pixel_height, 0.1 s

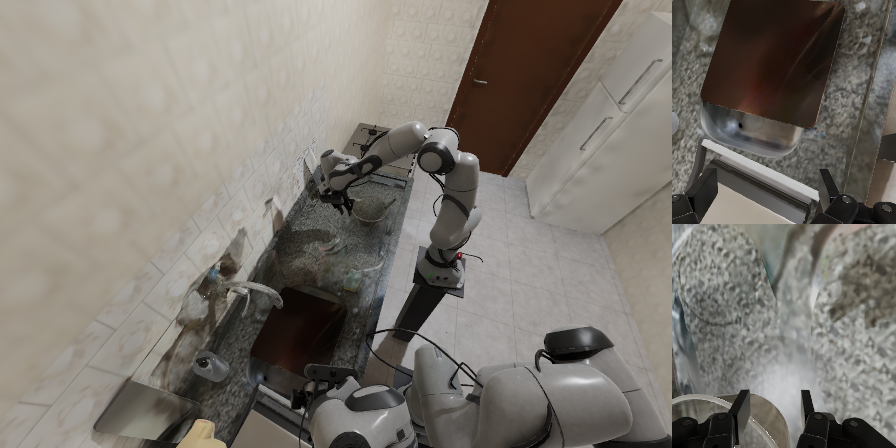R 60 1016 923, 26 95 -15, -86 30 41, 44. L -48 842 100, -20 92 35, 97 24 -6, 80. Camera 1150, 1 77 64, 100 -1 0

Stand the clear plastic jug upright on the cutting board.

R347207135501499498499 L315395313499499499501
